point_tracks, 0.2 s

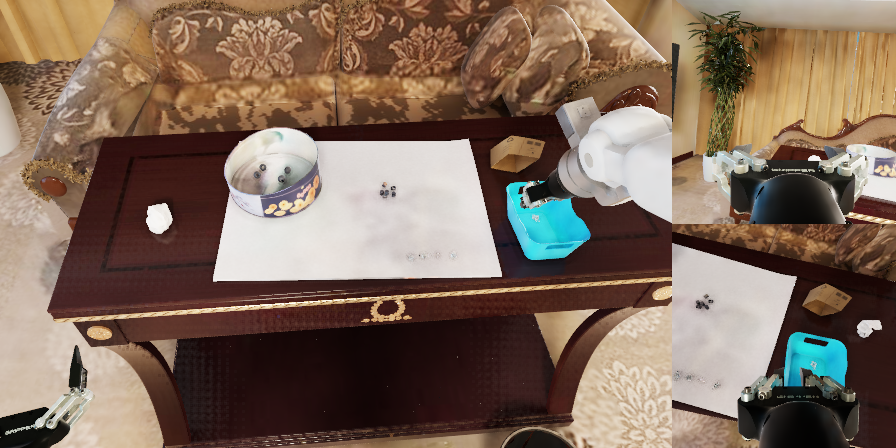R 338 -37 910, -4 19 98, 96 -27 9, 23. L -387 168 670, -22 -77 60, 97 -22 8, 103. Camera 765, 0 -66 -75
0: (561.1, 185.0, 0.792)
1: (518.0, 206.2, 0.908)
2: (540.7, 199.7, 0.912)
10: (23.1, 450.5, 0.598)
11: (84.1, 343.2, 0.675)
12: (-13.2, 366.2, 0.665)

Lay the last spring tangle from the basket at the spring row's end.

0: (573.5, 181.5, 0.800)
1: (533.2, 199.8, 0.919)
2: (556.1, 194.8, 0.919)
